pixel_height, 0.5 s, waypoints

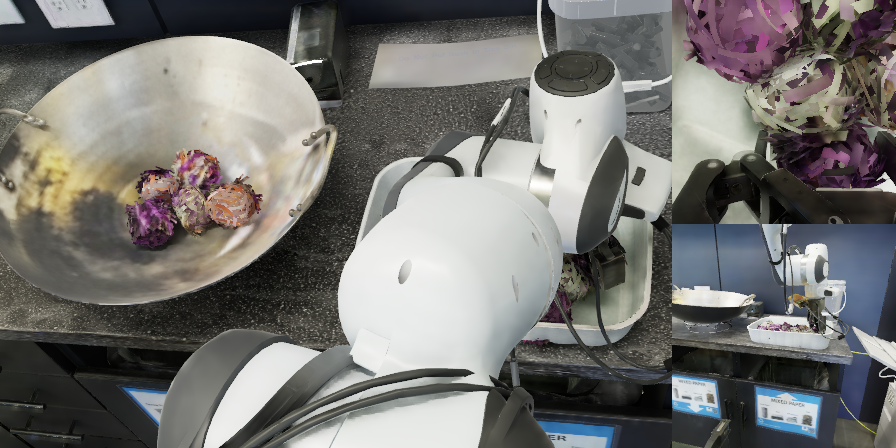R 138 847 559, 8 99 8, -27 -5 96, 79. Camera 873, -17 78 61, 98 21 0

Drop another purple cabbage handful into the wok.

R593252023502500496496
